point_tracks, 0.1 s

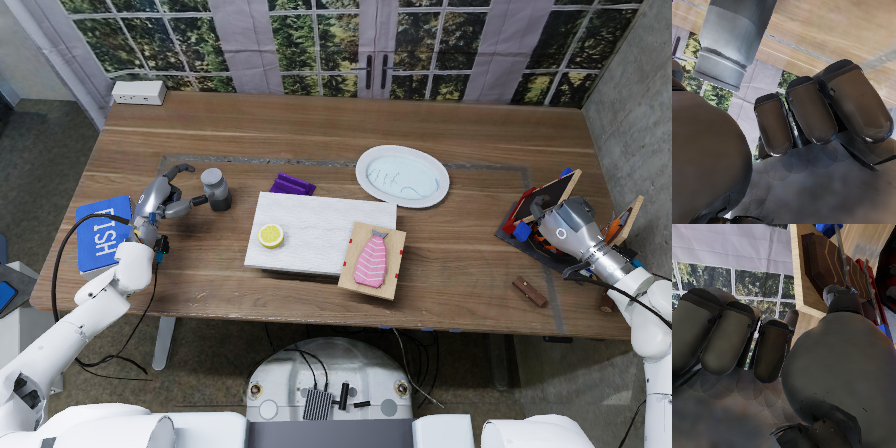R 478 -39 944, 36 -55 75, 72 68 15, 34, tips -57 -138 237, -57 -183 236, -25 -143 134, -4 -144 128, 9 -151 122. L -334 -90 1057, 60 -13 79, -64 -67 38, 78, tips -95 114 225, -95 204 224, -40 140 131, -21 144 128, -4 149 121. Camera 986, 1 -50 -86
0: (556.5, 238.0, 0.854)
1: (547.6, 197.6, 0.940)
2: (563.5, 214.8, 0.948)
3: (-0.057, -0.138, 0.237)
4: (-0.057, -0.183, 0.236)
5: (-0.025, -0.143, 0.134)
6: (-0.004, -0.144, 0.128)
7: (0.009, -0.151, 0.122)
10: (153.2, 190.4, 0.963)
11: (189.0, 174.4, 1.076)
12: (209.7, 200.0, 1.039)
13: (-0.095, 0.114, 0.225)
14: (-0.095, 0.204, 0.224)
15: (-0.040, 0.140, 0.131)
16: (-0.021, 0.144, 0.128)
17: (-0.004, 0.149, 0.121)

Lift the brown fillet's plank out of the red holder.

0: (556.3, 237.9, 0.854)
1: (547.0, 197.3, 0.940)
2: (563.4, 215.0, 0.949)
10: (150.2, 192.2, 0.959)
11: (186.2, 175.9, 1.072)
12: (207.4, 202.2, 1.034)
